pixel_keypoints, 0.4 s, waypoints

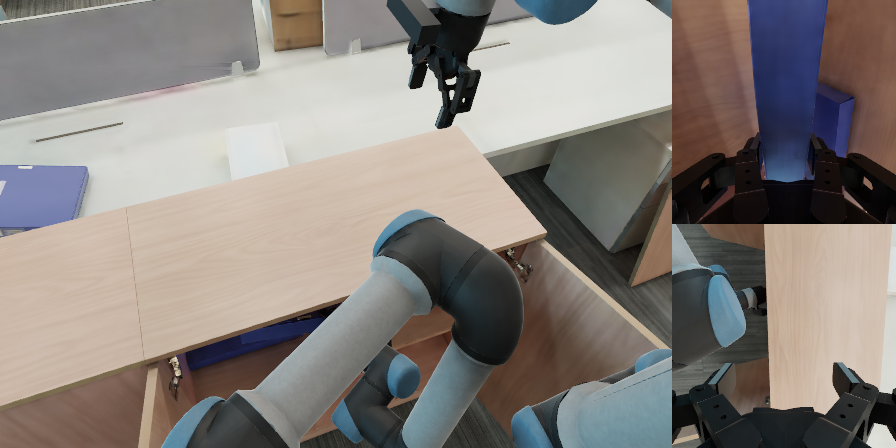R 137 -178 714, -11 61 79, -34 -77 55, 85. L -25 241 1196, -56 -23 79, 8 94 34, 37. Camera 1263, 0 -65 -76

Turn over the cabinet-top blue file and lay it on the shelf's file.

R617208500609356498576286501 L477731534445691509444684515
